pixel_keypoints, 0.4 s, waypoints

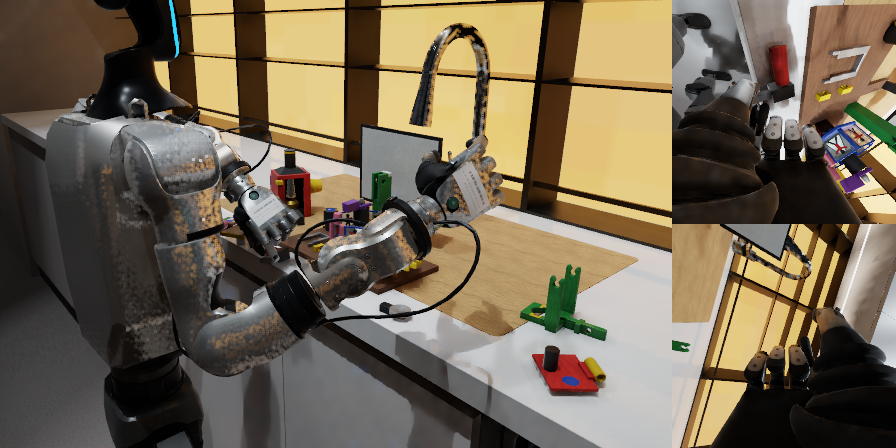R 142 -87 681, 1 -56 83, -94 29 21, 33, tips -7 -72 143, -6 -120 144, 3 -82 91, 19 -84 92, 32 -91 85. L -113 54 948, 0 86 51, 75 34 -57, 22, tips -2 84 137, -1 121 139, 6 89 85, 19 95 84, 32 100 78. Camera 378, 0 -94 -33

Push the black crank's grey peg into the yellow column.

R635472500640383499593405501t500500500i500500500 L430461506442559507427548504t500501500i500500500m500500500r500500500
